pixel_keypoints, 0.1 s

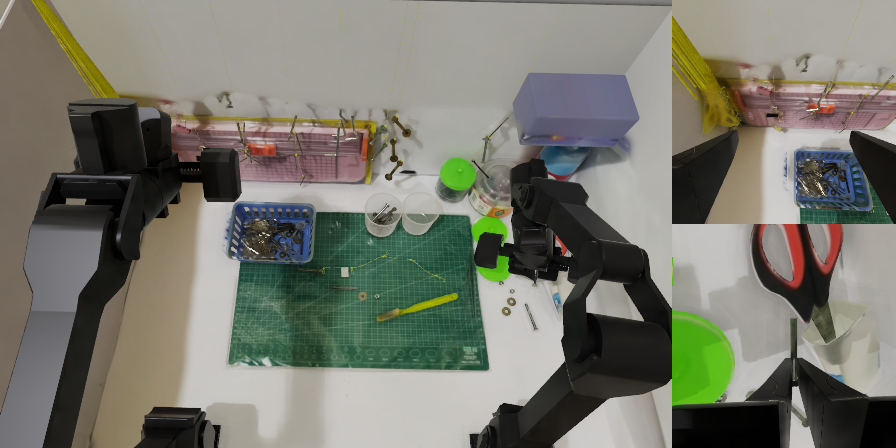R 359 95 797, 37 53 76, 85 14 -51, 3. L -210 -87 595, 0 -42 91, 100 1 0, 86. Camera 790, 0 -43 -90

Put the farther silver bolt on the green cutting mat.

R694529499692577497702579501 L310450500384404500306403500
